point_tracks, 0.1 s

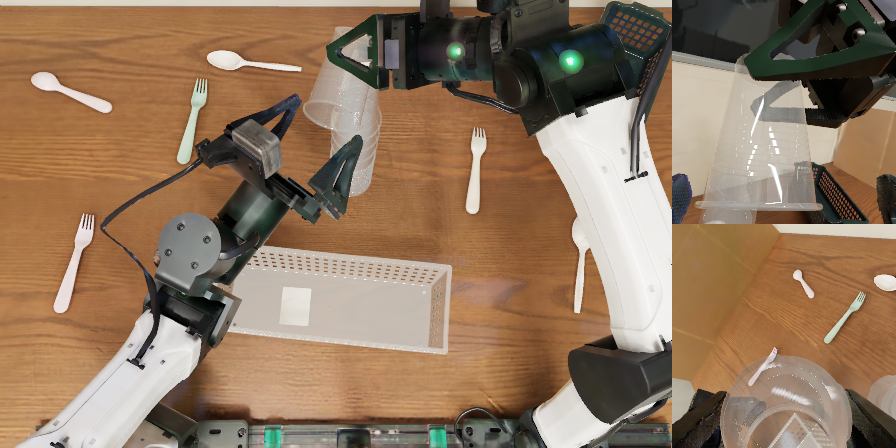R 17 -179 606, -82 -14 55, 56 -31 77, 54. L -15 -104 618, 61 -79 3, 72 54 -43, 89. Camera 904, 1 -33 -94
0: (462.0, 48.3, 0.540)
1: (332.4, 53.7, 0.577)
2: (371.3, 48.1, 0.634)
10: (251.7, 215.5, 0.615)
11: (360.2, 151.3, 0.595)
12: (286.3, 102.1, 0.641)

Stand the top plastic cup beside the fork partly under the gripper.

0: (464.7, 41.7, 0.535)
1: (333.4, 42.9, 0.570)
2: (371.1, 47.5, 0.629)
10: (248.3, 216.3, 0.585)
11: (355.0, 137.6, 0.558)
12: (273.1, 92.7, 0.607)
